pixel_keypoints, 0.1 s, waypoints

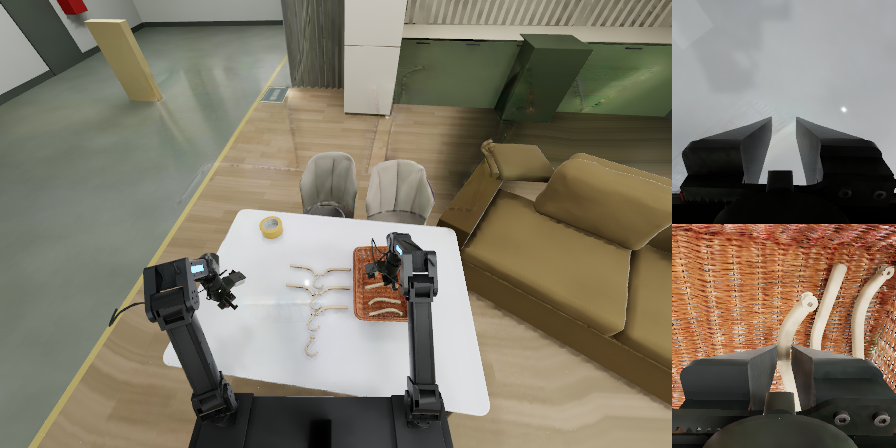R 204 240 1090, -12 73 67, 2 68 -73, 12. L -408 297 989, 1 67 74, -78 -46 43, 21. Camera 1052, -1 -66 -75

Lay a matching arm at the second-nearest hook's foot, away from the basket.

R549557475541582473542588481 L380595500387613502395625498
